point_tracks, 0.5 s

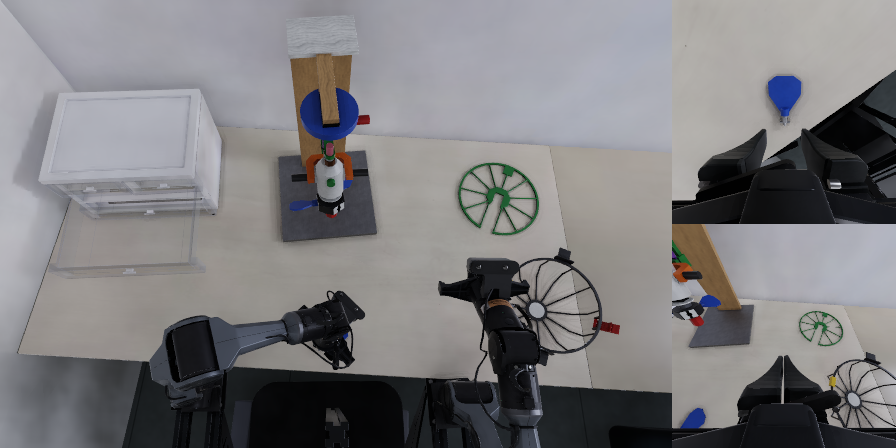R 275 84 840, 0 -50 87, 100 -1 0, 0. L -29 276 980, -10 43 90, 69 68 -25, 44. Camera 1088, 2 -37 -93
0: (491.7, 305.4, 0.736)
1: (467.2, 265.9, 0.840)
2: (477.1, 265.8, 0.840)
10: (328.0, 330.8, 0.872)
11: (333.0, 351.3, 0.972)
12: (314.5, 331.1, 0.988)

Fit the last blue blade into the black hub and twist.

0: (491.2, 305.8, 0.737)
1: (466.5, 266.6, 0.841)
2: (476.4, 266.4, 0.841)
10: (327.0, 334.3, 0.906)
11: (331.9, 353.7, 1.006)
12: (313.7, 334.2, 1.022)
